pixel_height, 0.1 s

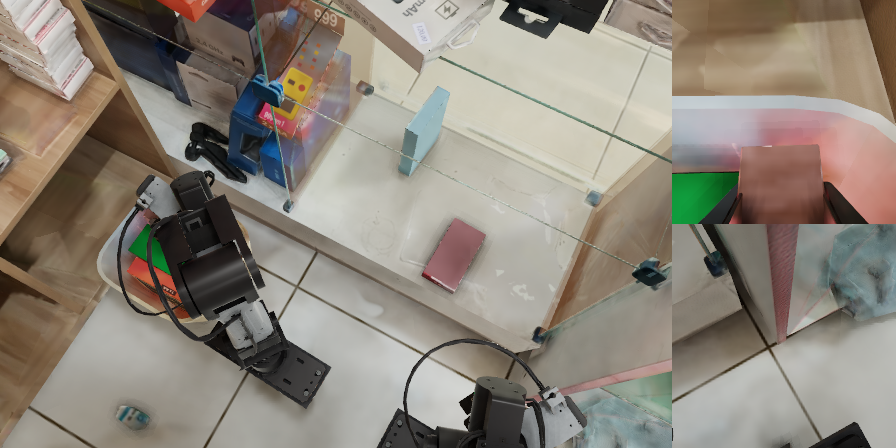R 259 894 36, 50 81 31, 54 -1 -84, 98. L -325 1052 409, -70 60 38, 50 3 86, 31. Camera 1065, 0 94 35, 100 0 0

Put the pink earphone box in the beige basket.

L160216013500500500489
